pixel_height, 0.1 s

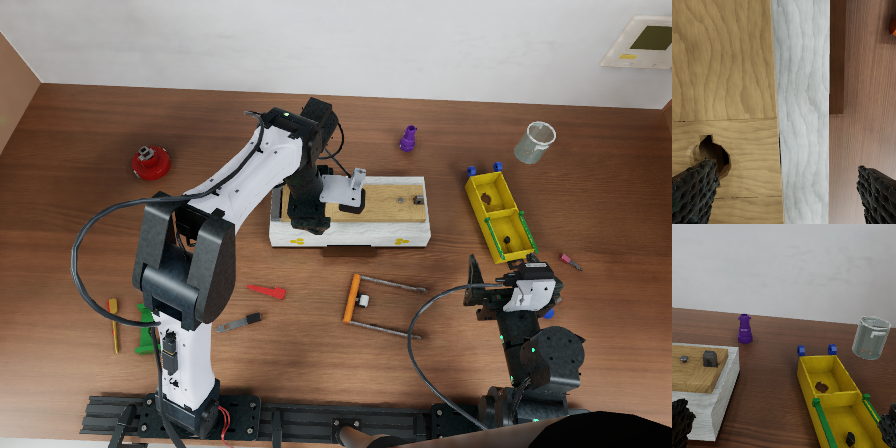R 286 651 262, -3 8 100, 100 -7 3, 89. L -15 728 388, 20 98 -2, -7 -1 -100, 67. Camera 836, 2 89 45, 100 -2 0

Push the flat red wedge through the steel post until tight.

L304224110504506507486
